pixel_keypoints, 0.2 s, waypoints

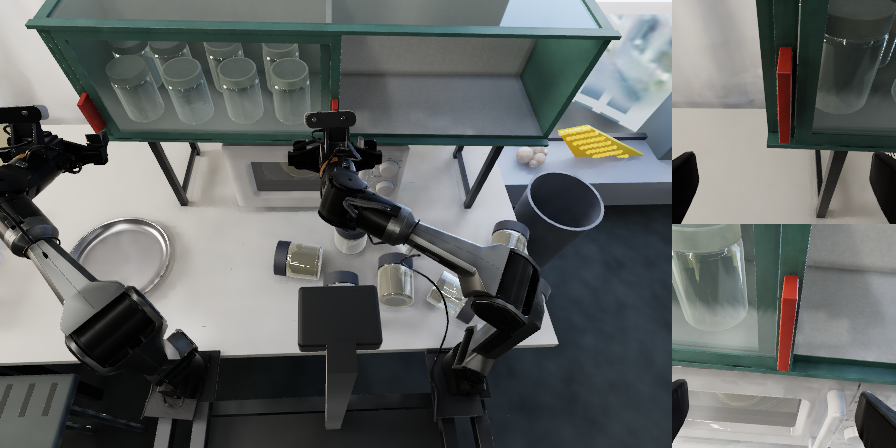R -6 -153 752, -7 -52 85, 100 -2 7, 98. L -483 -158 729, -7 -55 83, 100 -3 6, 98. Camera 918, 2 -54 -84

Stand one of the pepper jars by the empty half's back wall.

R510451509466434516529431529 L219460478281415496210434482
